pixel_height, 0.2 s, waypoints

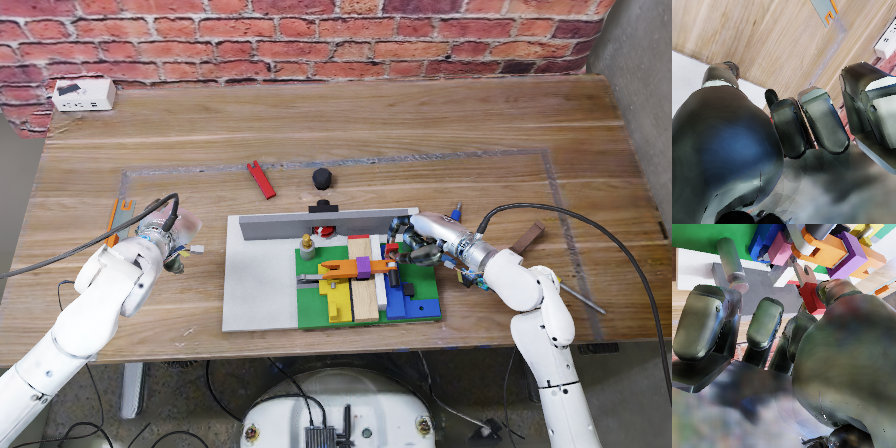R 108 988 490, -86 51 -5, 7 2 -100, 8, tips 44 -151 235, 44 -167 234, 32 -140 150, 53 -143 142, 67 -149 120. L -286 919 447, -19 98 3, 8 -2 100, 39, tips -9 142 239, -8 191 237, 4 149 142, 22 154 132, 41 162 118. Camera 1123, 0 88 48, 100 0 0

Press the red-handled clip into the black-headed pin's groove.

R392248134500499499492t500500500i500500500 L181253204500500500502t500500500r500500500
